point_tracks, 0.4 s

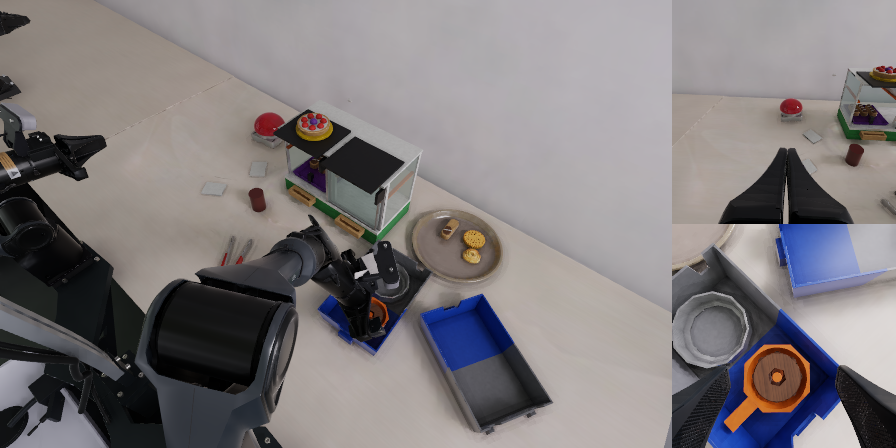R 67 152 675, 47 51 72, 13 77 -63, 89. L -459 -157 710, 60 -46 66, 79 49 -38, 0. Camera 698, 0 -63 -78
0: (342.5, 280.5, 0.589)
1: (367.3, 281.3, 0.709)
2: (378.6, 335.5, 0.640)
10: (25.0, 164.5, 0.631)
11: (99.8, 144.6, 0.706)
12: (94.1, 140.4, 0.714)

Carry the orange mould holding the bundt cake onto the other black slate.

0: (341.3, 286.6, 0.612)
1: (365.6, 288.3, 0.730)
2: (375.0, 335.6, 0.669)
10: (24.9, 164.5, 0.631)
11: (99.7, 144.5, 0.706)
12: (94.0, 140.3, 0.714)
